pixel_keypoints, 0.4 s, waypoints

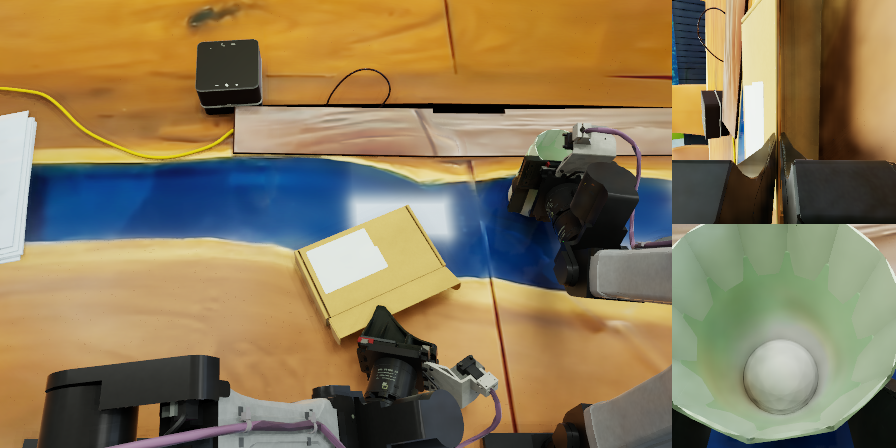R 342 -68 791, 8 -65 76, 100 8 -4, 82. L 70 130 686, 31 -63 71, 17 77 61, 2. Camera 729, 1 -46 -89

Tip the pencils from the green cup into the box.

R723512501671437501736444501 L527744498550647504547623492
